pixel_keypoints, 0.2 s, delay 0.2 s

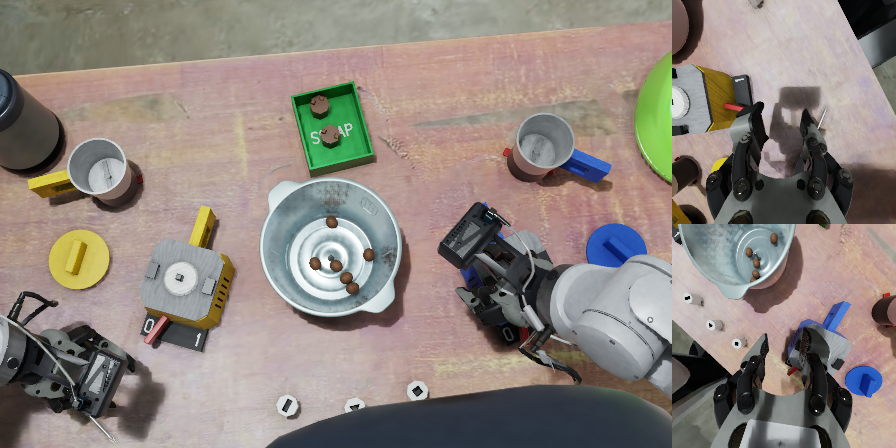R 167 67 965, -47 -8 88, 65 -70 28, 44. L -275 196 1001, 61 33 72, -37 92 -11, 45. Camera 1082, 0 -22 -98

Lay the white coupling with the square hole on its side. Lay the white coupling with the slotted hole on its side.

R711666501618677490645606495 L233736503315793496328710498
